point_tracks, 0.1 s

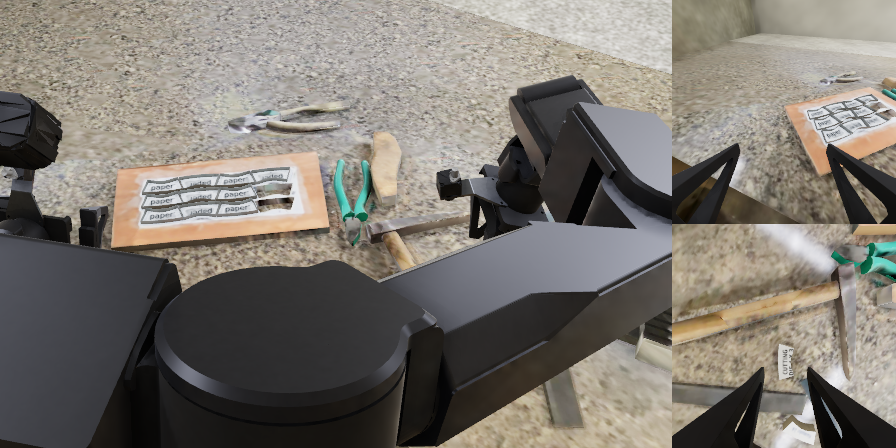R 184 28 1000, -33 68 66, -12 -72 68, 49. L -349 -19 1026, 20 -42 89, 98 13 -15, 99. Camera 803, 0 -68 -73
0: (529.1, 177.7, 0.921)
1: (488.8, 266.7, 0.976)
2: (475.6, 226.2, 1.023)
10: (14.4, 250.7, 0.920)
11: (109.1, 215.0, 1.017)
12: (23.5, 203.0, 1.035)

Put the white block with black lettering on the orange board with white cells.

0: (529.1, 177.7, 0.921)
1: (489.0, 266.8, 0.976)
2: (475.5, 226.0, 1.023)
10: (14.4, 250.7, 0.920)
11: (109.1, 215.0, 1.017)
12: (23.5, 203.1, 1.035)
